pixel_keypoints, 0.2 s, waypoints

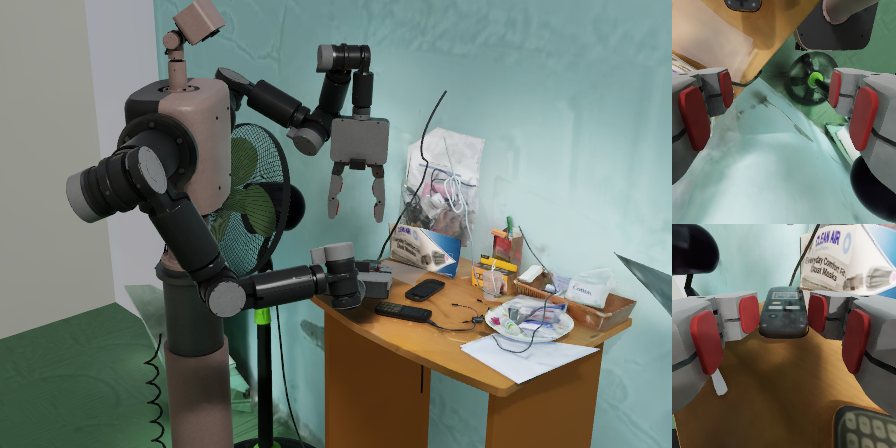R 76 115 1978, 14 -9 99, 99 8 -13, 46. L 52 -22 2120, -4 93 36, -99 -9 12, 106. Camera 842, 0 -94 -34

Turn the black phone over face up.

R525566494518554494543557495 L522423500496485500543491500
